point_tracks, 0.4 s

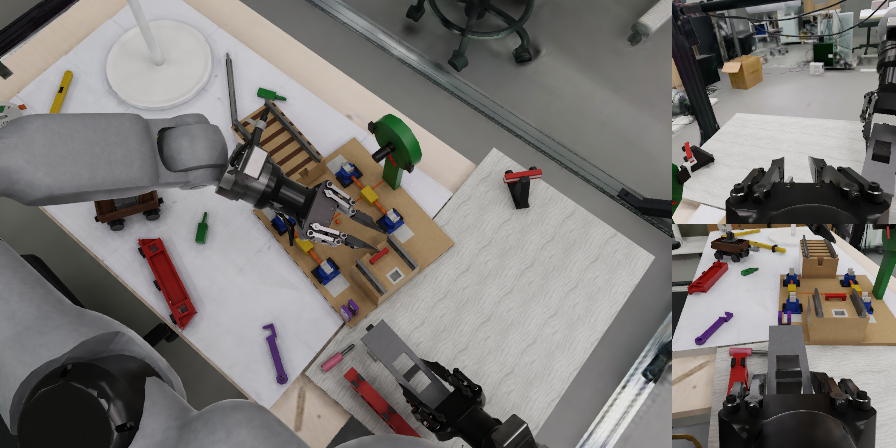R 117 229 928, -54 -35 76, 75 -62 25, 47. L 61 23 903, 87 41 27, -35 90 -25, 26. Camera 1016, 0 -37 -93
0: (467.9, 420.1, 0.836)
1: (396.6, 388.4, 0.919)
2: (428.0, 358.5, 0.936)
10: (305.5, 205.4, 0.870)
11: (371.5, 253.5, 0.897)
12: (381.8, 225.4, 0.908)

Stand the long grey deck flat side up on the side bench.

0: (466.4, 420.0, 0.838)
1: (405.7, 378.3, 0.926)
2: (416.0, 368.5, 0.932)
10: (305.6, 205.3, 0.870)
11: (371.4, 253.7, 0.897)
12: (381.9, 225.3, 0.908)
